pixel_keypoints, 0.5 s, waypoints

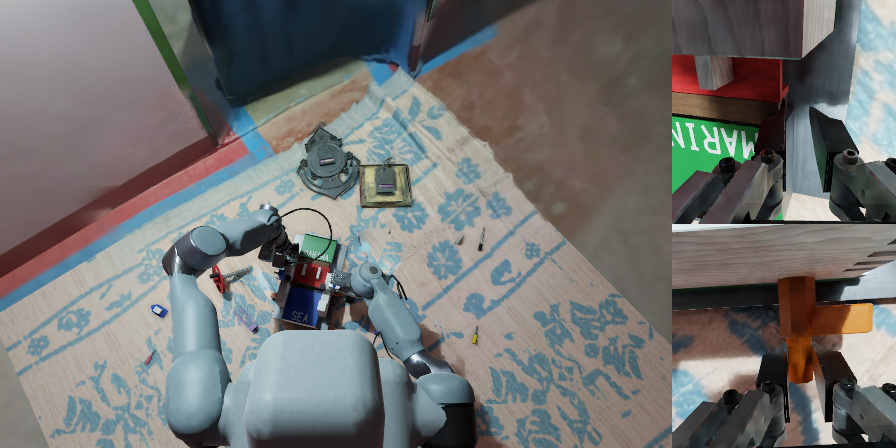R 31 246 1522, -20 29 94, 24 -91 33, 16. L -144 120 1565, 25 40 88, -94 -12 32, 15. Camera 1555, 0 -35 -94

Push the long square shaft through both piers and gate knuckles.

R517597500507609501509599499 L447530495453546496465549494
